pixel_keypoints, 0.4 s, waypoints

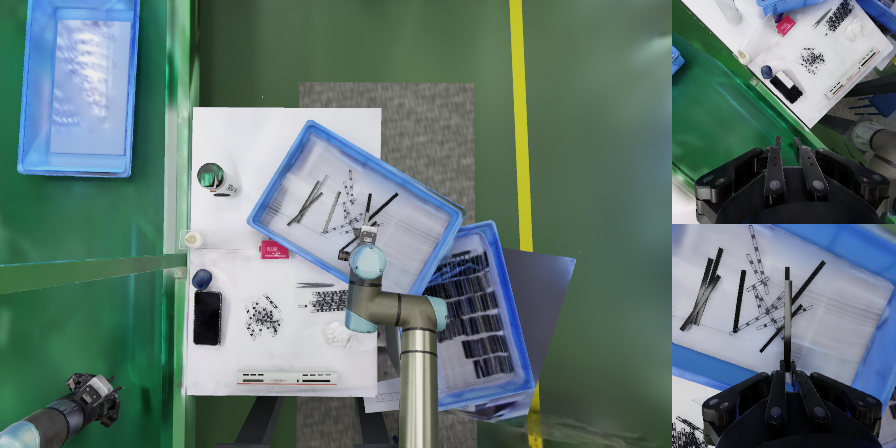R 70 99 1214, 0 5 100, 98 18 -1, 10. L -515 375 959, -1 4 100, 69 72 -2, 23. Camera 1323, 0 -4 -100

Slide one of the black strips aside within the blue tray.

R537559510531554509537558509 L246774500283751500272735500
